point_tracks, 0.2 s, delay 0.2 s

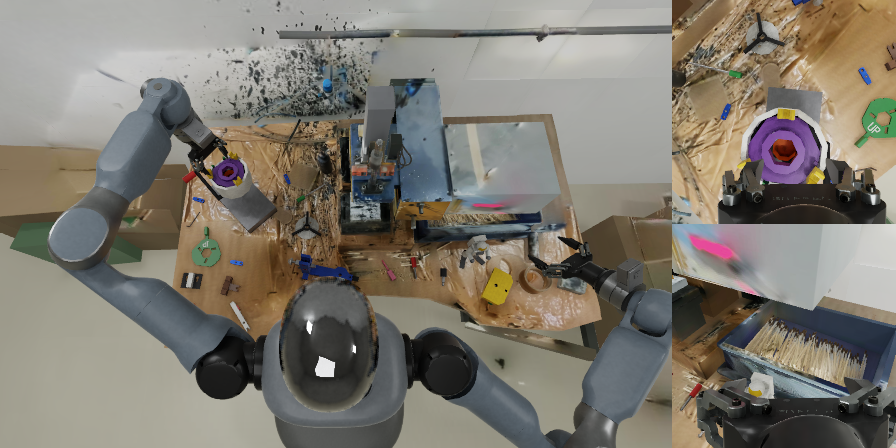R 567 61 1040, -40 -43 81, 87 -46 18, 103. L -348 -172 1120, 8 34 94, -64 74 -21, 68. Camera 1283, -1 -36 -93
0: (583.0, 269.0, 0.943)
1: (525.1, 256.8, 1.029)
2: (559.6, 235.6, 1.052)
10: (201.0, 144.2, 1.007)
11: (207.4, 176.6, 1.111)
12: (228.4, 155.3, 1.129)

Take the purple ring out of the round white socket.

10: (203.4, 141.3, 1.010)
11: (207.6, 173.6, 1.113)
12: (229.8, 153.7, 1.132)
